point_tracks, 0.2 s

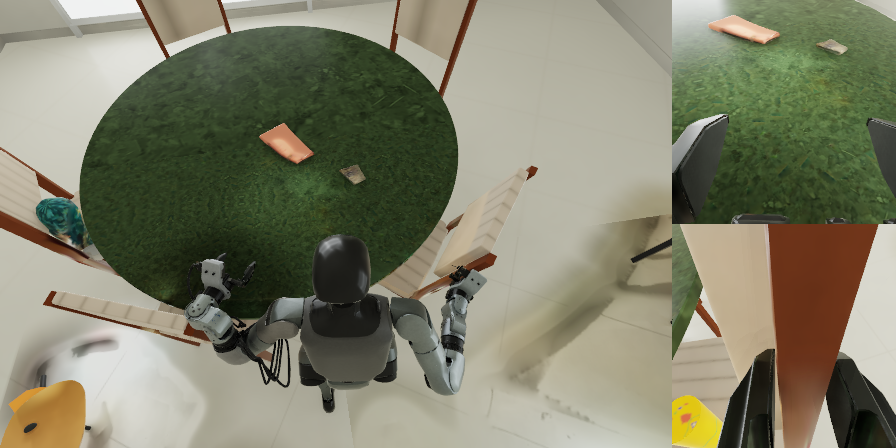R 409 149 1027, 46 -56 69, 80 60 -5, 23. L -261 99 874, 34 -66 67, 94 24 -23, 82. Camera 1029, -2 -48 -88
0: (457.8, 298.5, 0.945)
1: (460.0, 267.2, 1.029)
2: (471.2, 275.5, 1.026)
10: (212.4, 297.0, 0.794)
11: (255.5, 265.8, 0.862)
12: (222.4, 255.7, 0.886)

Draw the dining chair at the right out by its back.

0: (466.8, 309.3, 0.929)
1: (474.1, 279.9, 1.010)
2: (479.2, 284.2, 1.009)
